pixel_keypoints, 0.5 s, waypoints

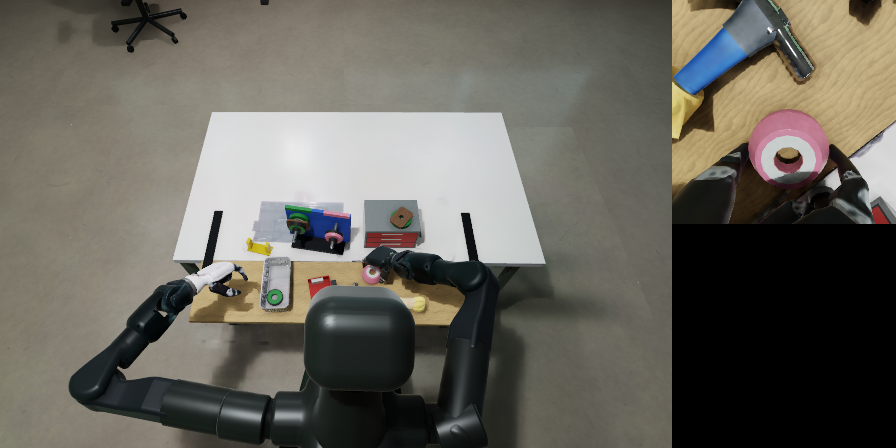R 128 173 1357, -2 60 80, -69 -59 42, 68, tips 8 78 177, 8 163 188, -5 90 119, -23 94 124, -42 95 121. L -279 183 1170, 48 60 64, 29 -79 54, 37, tips -14 107 165, -14 168 173, 1 110 113, 22 112 112, 38 116 113. Camera 1257, -1 -53 -85

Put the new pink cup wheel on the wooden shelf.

R541548503548592499526562505t500498500i500508498l500500500 L379560500411578502401607498t500501500i500500500l500500500
